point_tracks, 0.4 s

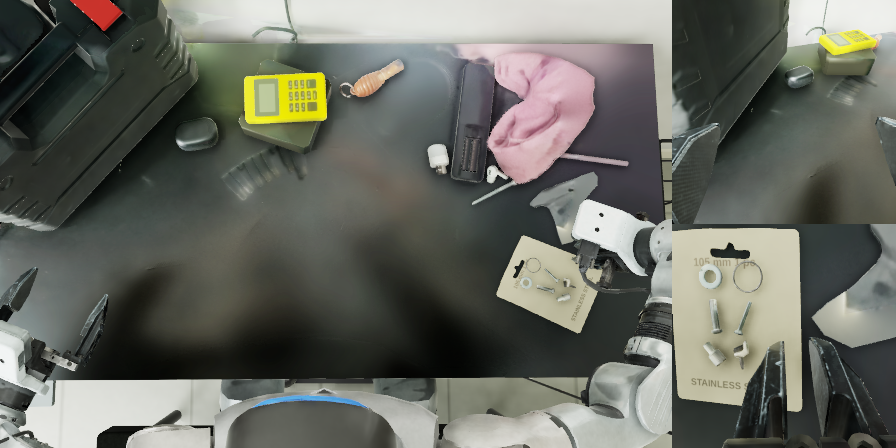R 324 39 857, -41 9 91, 37 -89 26, 12. L -301 74 721, 35 -85 39, 94 35 -7, 82. Camera 881, 1 -12 -99
0: (657.8, 247.7, 0.748)
1: (576.7, 264.0, 0.853)
2: (583.2, 242.2, 0.861)
10: (8.5, 392.7, 0.675)
11: (108.3, 306.3, 0.717)
12: (25.6, 274.1, 0.725)

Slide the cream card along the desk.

0: (654.1, 246.0, 0.756)
1: (575.3, 263.4, 0.862)
2: (580.9, 241.9, 0.870)
